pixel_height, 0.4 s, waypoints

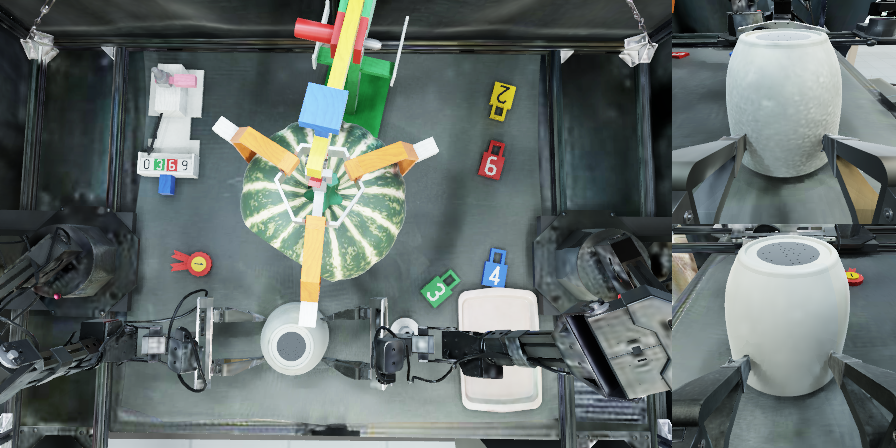R -16 799 -136, -97 23 0, 0 -1 100, 63. L -137 803 -134, 97 24 -2, -2 1 -100, 62. Camera 853, 0 100 9, 100 0 0

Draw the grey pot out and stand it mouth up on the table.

R324339085500502502499 L260342089497499495499
